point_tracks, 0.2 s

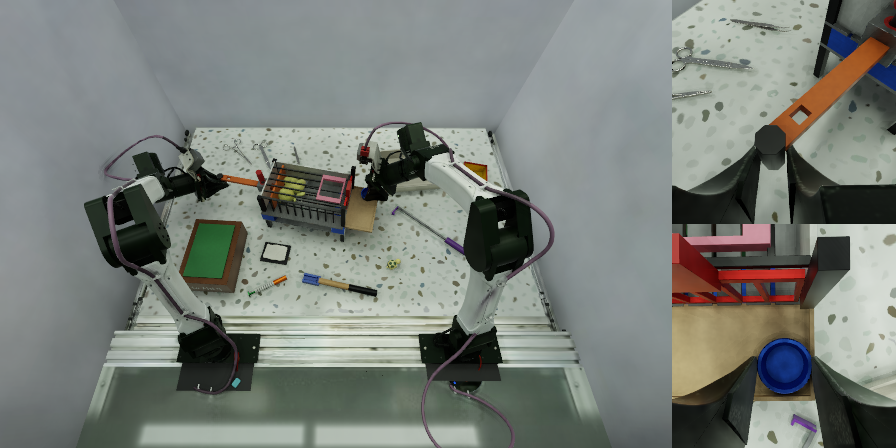R 95 -95 904, -75 18 64, 21 -85 48, 43. L -341 -126 945, 80 -35 49, 56 72 -40, 18. Camera 860, 0 -49 -87
0: (405.5, 180.4, 0.827)
1: (366.9, 200.3, 0.889)
2: (370.4, 182.8, 0.920)
10: (182.4, 194.3, 0.887)
11: (226.2, 186.6, 0.938)
12: (220.9, 178.1, 0.953)

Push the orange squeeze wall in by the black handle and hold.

0: (405.5, 180.4, 0.827)
1: (368.1, 194.2, 0.900)
2: (369.2, 188.7, 0.909)
10: (197.8, 196.9, 0.882)
11: (239.8, 187.4, 0.936)
12: (237.0, 183.0, 0.944)
